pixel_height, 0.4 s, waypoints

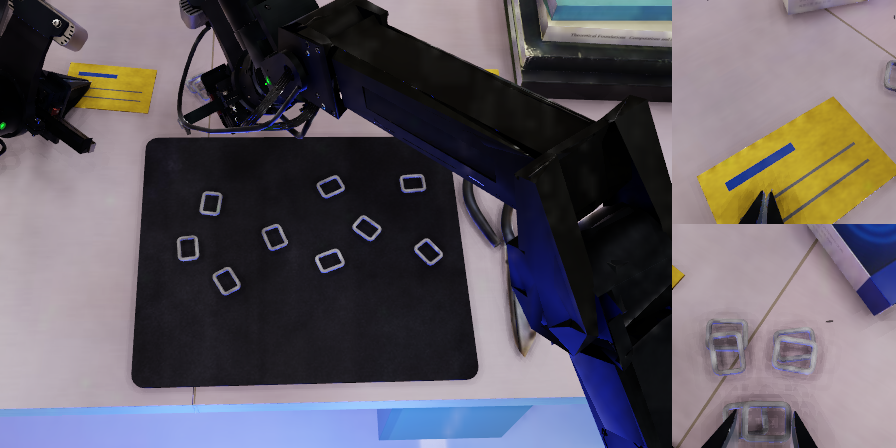R -57 676 495, -30 84 46, 83 -1 56, 24. L -224 692 505, 48 59 65, 79 2 -61, 0. Camera 703, 4 89 46, 100 -5 0

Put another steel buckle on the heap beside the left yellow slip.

R237087028502502502476 L078104000492497502500
